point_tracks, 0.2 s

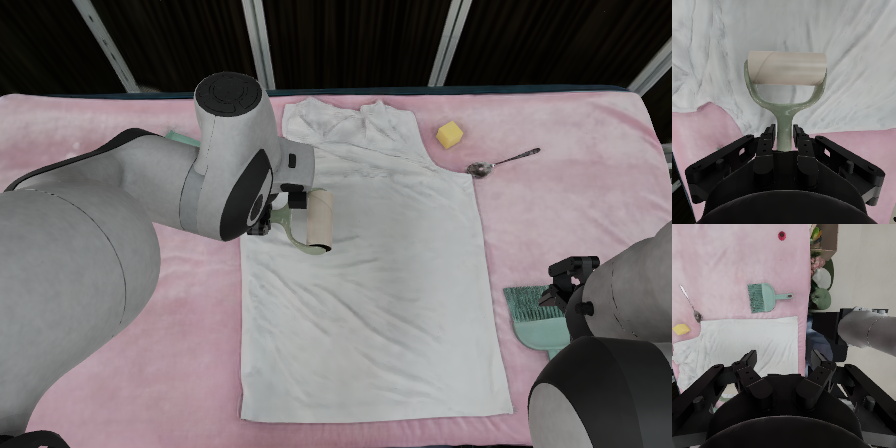R 240 130 518, 1 39 92, 1 92 -39, 85. L -121 -16 805, -3 37 93, -2 93 -38, 28. Camera 846, 0 -38 -93
0: (614.6, 321.0, 0.408)
1: (547.8, 296.6, 0.539)
2: (566.1, 394.9, 0.497)
10: (255.0, 182.3, 0.694)
11: (263.3, 227.8, 0.796)
12: (265.4, 201.8, 0.814)

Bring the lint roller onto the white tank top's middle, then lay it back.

10: (223.4, 186.4, 0.675)
11: (238.9, 225.0, 0.782)
12: (240.4, 213.6, 0.790)
